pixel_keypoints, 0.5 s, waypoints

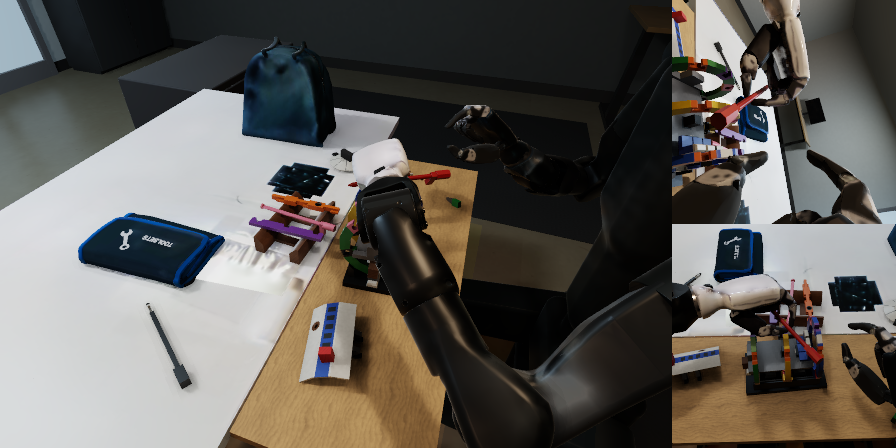R 206 -154 704, -94 27 -19, -17 -90 -41, 31, tips 9 90 177, 9 142 189, -6 89 119, -24 94 123, -44 99 121. L 118 -78 687, 34 26 90, -19 -92 33, 6, tips -13 108 174, -12 140 176, 3 103 116, 23 104 115, 41 111 118. Camera 570, 0 -77 -63

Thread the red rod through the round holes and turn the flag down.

R671350500615396502613349499t500501500i500500500r500500500 L549380484559416489563430492t500499500i500501500
